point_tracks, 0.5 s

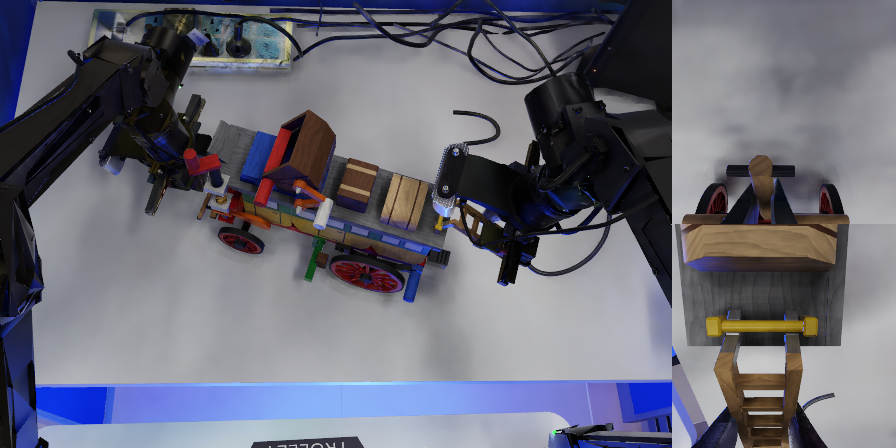R 172 8 756, -32 29 90, 30 -87 39, 31. L -184 -55 885, 19 45 88, 30 -87 38, 10. Camera 856, 6 -38 -92
0: (549.3, 196.2, 0.648)
1: (480.6, 250.4, 0.746)
2: (490.2, 211.4, 0.766)
10: (162.1, 132.8, 0.780)
11: (203.4, 173.9, 0.891)
12: (195.0, 192.8, 0.880)

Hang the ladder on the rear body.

0: (564.1, 221.3, 0.685)
1: (470.0, 240.9, 0.772)
2: (473.6, 226.0, 0.779)
10: (161.5, 132.7, 0.780)
11: (201.6, 176.9, 0.889)
12: (196.0, 189.5, 0.882)
